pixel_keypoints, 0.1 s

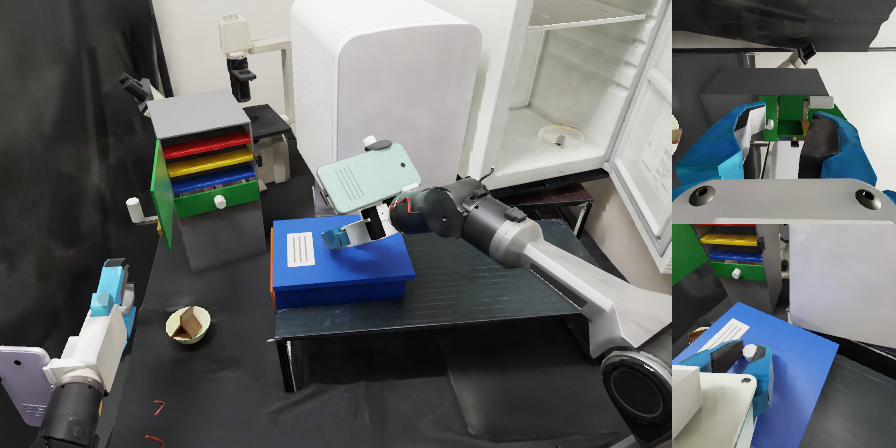R 6 23 822, -44 8 90, 83 -34 43, 23. L -332 85 750, -19 -60 78, -1 -79 -61, 42. Camera 744, -1 -79 -61

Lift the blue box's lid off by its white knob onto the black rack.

R576499485530508494546499486 L277669500285557498296603502
